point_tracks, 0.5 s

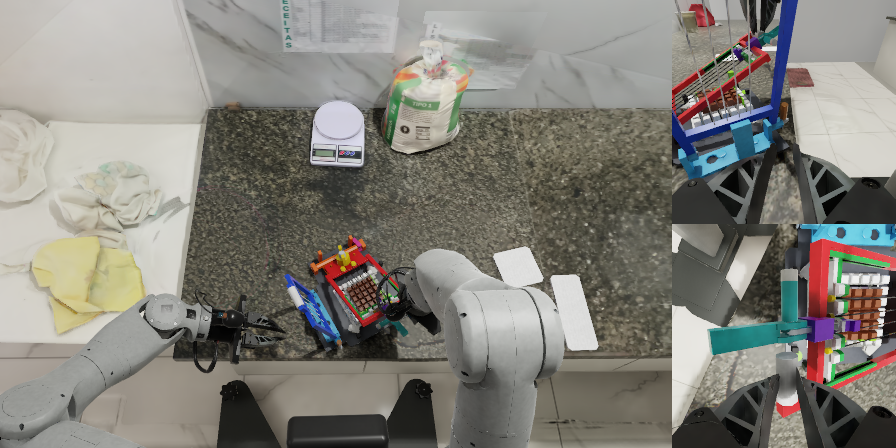R 156 193 1131, -8 37 93, -49 -83 29, 16. L -123 245 1141, 92 21 34, -2 88 -47, 18. Camera 1236, 2 -47 -88
0: (419.4, 298.6, 1.020)
1: (411.0, 318.5, 1.126)
2: (402.5, 304.3, 1.136)
10: (227.8, 326.6, 1.100)
11: (280.4, 342.4, 1.132)
12: (281.6, 325.5, 1.150)

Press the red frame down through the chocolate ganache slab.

0: (419.1, 311.6, 1.057)
1: (410.8, 328.6, 1.163)
2: (406.1, 321.0, 1.170)
10: (227.7, 326.7, 1.100)
11: (280.4, 342.5, 1.132)
12: (281.6, 325.4, 1.150)
